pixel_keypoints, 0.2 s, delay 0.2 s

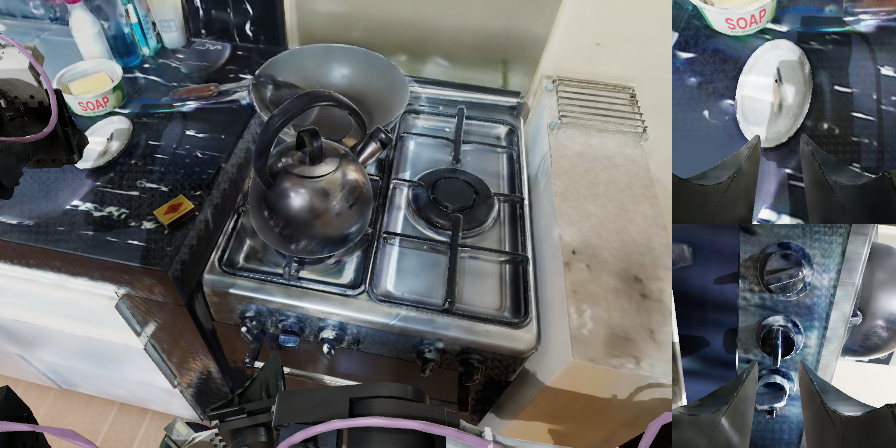R -92 211 685, -19 -69 70, -8 -70 -71, 30. L -398 -130 711, -1 -49 87, 100 -3 -1, 29. Camera 549, -2 -63 -77

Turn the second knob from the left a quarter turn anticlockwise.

R446843500440727498434705502 L184423483248373484213375484
